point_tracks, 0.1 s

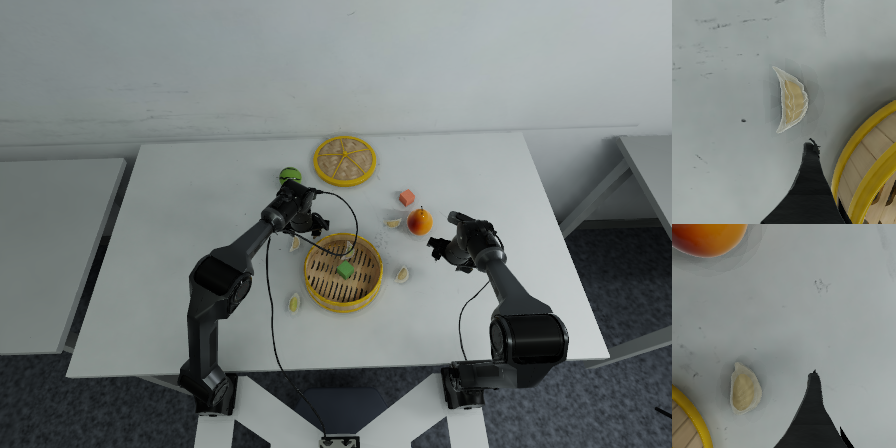R 297 98 978, 2 35 94, 88 43 -18, 54. L -89 25 1037, 1 41 91, 100 9 -5, 53. Camera 996, -2 -52 -86
0: (462.0, 247.9, 0.866)
1: (435.5, 254.8, 0.985)
2: (461.7, 267.3, 0.972)
10: (300.1, 214.4, 0.928)
11: (317.3, 234.2, 1.035)
12: (291.3, 231.9, 1.039)

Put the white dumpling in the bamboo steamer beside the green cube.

0: (462.0, 247.9, 0.866)
1: (435.4, 254.7, 0.985)
2: (461.7, 267.3, 0.972)
10: (291.7, 214.2, 0.936)
11: (310.4, 233.8, 1.043)
12: (284.4, 232.5, 1.047)
